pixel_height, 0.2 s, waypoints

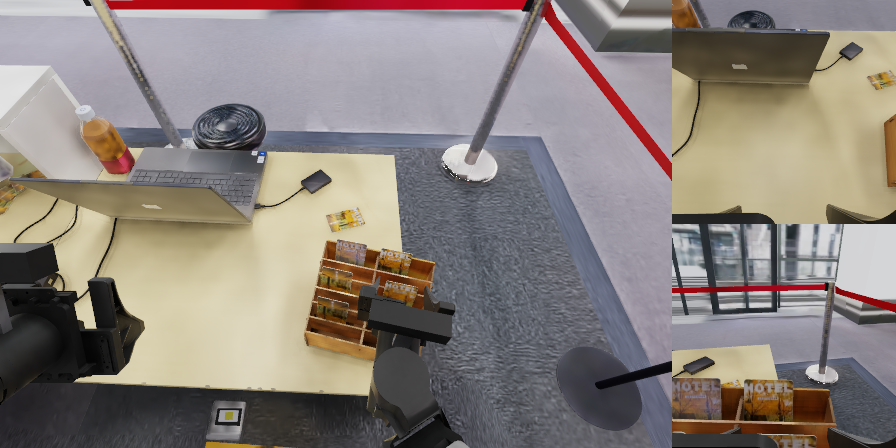R 108 503 215, 23 6 97, 97 -2 -23, 74. L -284 403 118, 0 67 74, 100 0 0, 74. Camera 644, 0 82 57, 100 0 0

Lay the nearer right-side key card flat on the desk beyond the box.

R402286144507502501500 L107330241
